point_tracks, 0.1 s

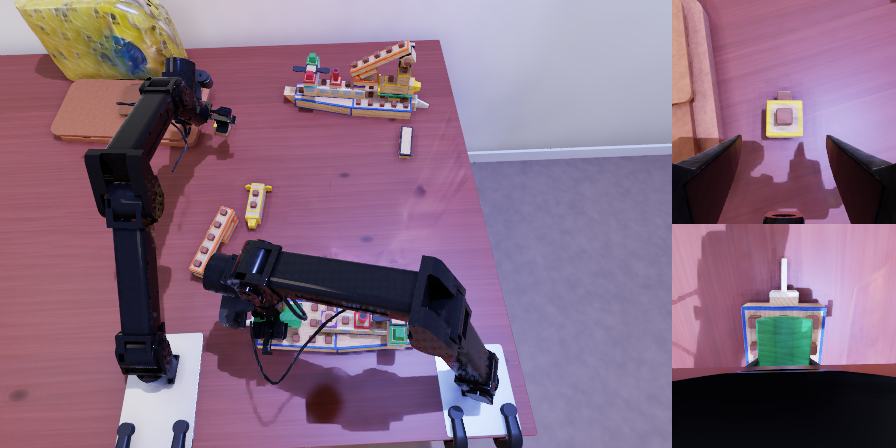R -112 173 775, -2 46 89, 4 -88 46, 43. L -311 -258 1033, 13 -2 99, 97 22 -12, 62. Camera 851, 0 -47 -88
0: (269.3, 295.4, 0.669)
1: (275.6, 331.6, 0.761)
2: (279.2, 298.7, 0.790)
10: (191.1, 110.4, 0.914)
11: (228.8, 125.6, 1.029)
12: (198.8, 119.6, 1.038)

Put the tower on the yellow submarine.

0: (269.8, 296.9, 0.676)
1: (278.7, 321.5, 0.778)
2: (279.8, 311.2, 0.787)
10: (191.1, 110.5, 0.914)
11: (228.8, 125.5, 1.029)
12: (198.8, 119.5, 1.038)
